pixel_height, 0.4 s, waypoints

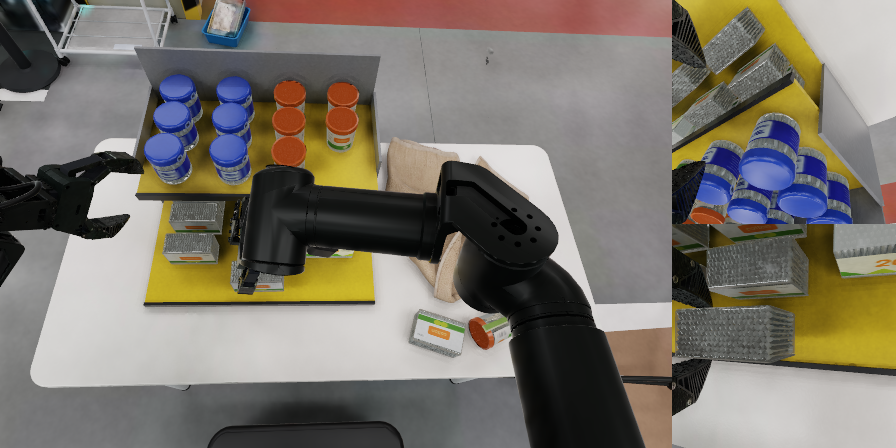R -134 760 264, -27 96 -1, 2 0 -100, 45. L -304 629 358, 42 76 49, 38 -64 67, 83. Camera 866, 5 89 44, 100 -6 0

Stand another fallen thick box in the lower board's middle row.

R248277085499502501455 L142195238500500500499
